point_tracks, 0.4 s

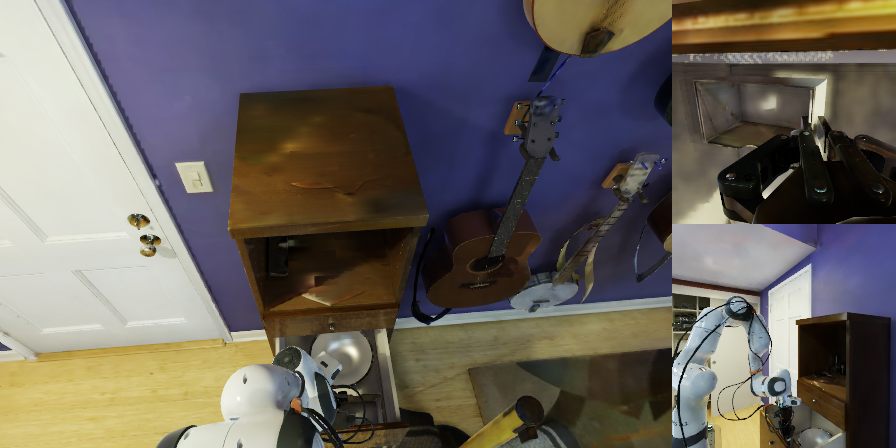R -11 508 1153, 27 62 74, -96 23 16, 11. Camera 1204, 0 -61 -79
0: (318.6, 395.1, 1.065)
1: (337.3, 408.2, 1.151)
2: (326.6, 410.0, 1.156)

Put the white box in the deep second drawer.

0: (319.8, 395.1, 1.075)
1: (338.1, 408.3, 1.160)
2: (327.3, 410.3, 1.165)
